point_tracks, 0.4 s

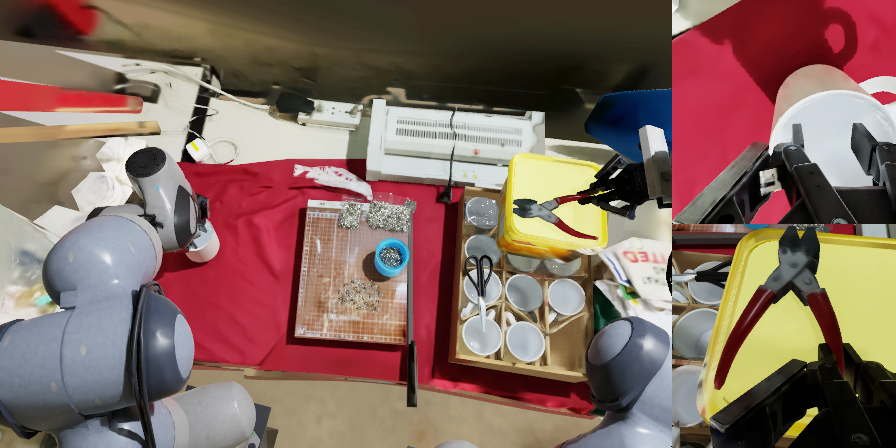R 507 -54 1060, -65 23 73, 4 -94 34, 13. L -319 30 1194, 0 39 92, 41 -84 36, 41. Camera 1212, 0 -37 -93
0: (648.7, 180.2, 0.972)
1: (585.9, 204.9, 1.054)
2: (584.0, 190.0, 1.065)
10: (182.7, 215.7, 1.084)
11: (203.7, 225.7, 1.205)
12: (190.3, 248.4, 1.183)

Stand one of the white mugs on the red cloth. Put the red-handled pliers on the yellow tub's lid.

0: (651.1, 179.9, 0.976)
1: (588.4, 202.4, 1.061)
2: (587.2, 193.4, 1.068)
10: (174.6, 225.2, 1.077)
11: (203.1, 231.3, 1.200)
12: (176.0, 257.7, 1.177)
